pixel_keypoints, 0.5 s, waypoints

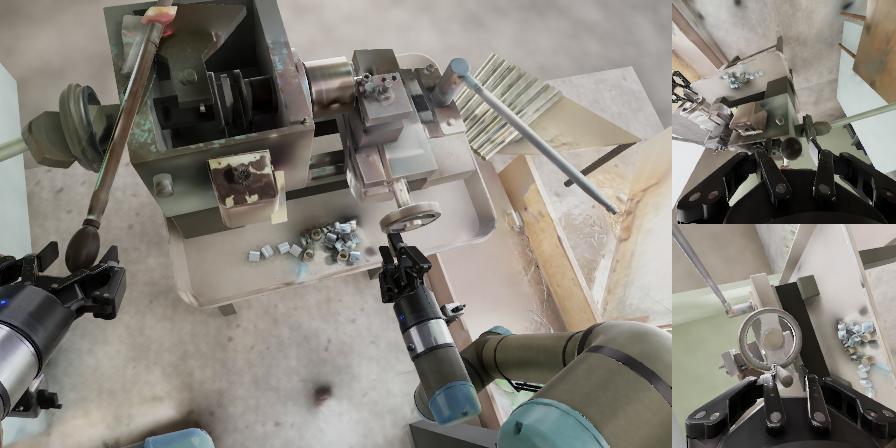R 103 41 898, -28 -81 52, -40 59 70, 38. L -295 35 551, -4 -44 90, -99 -11 -10, 63. Camera 1795, 13 -31 -94

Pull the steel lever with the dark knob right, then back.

R572620533551528530549548532 L193639499214539500283549499
